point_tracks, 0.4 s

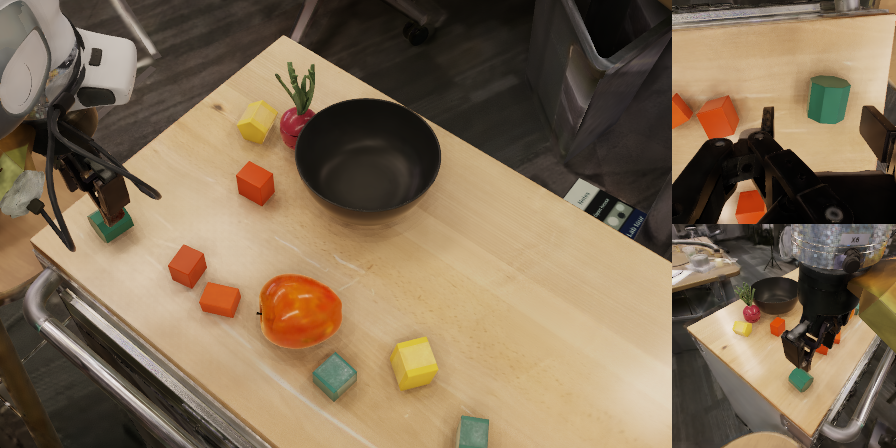R -257 -27 863, 4 57 82, -72 -55 42, 63. Camera 793, 0 -56 -83
0: (59.8, 123.6, 0.765)
1: (119.6, 220.4, 0.846)
2: (73.4, 178.4, 0.881)

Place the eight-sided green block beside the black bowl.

0: (69.6, 120.9, 0.791)
1: (121.5, 216.1, 0.873)
2: (79.4, 171.8, 0.907)
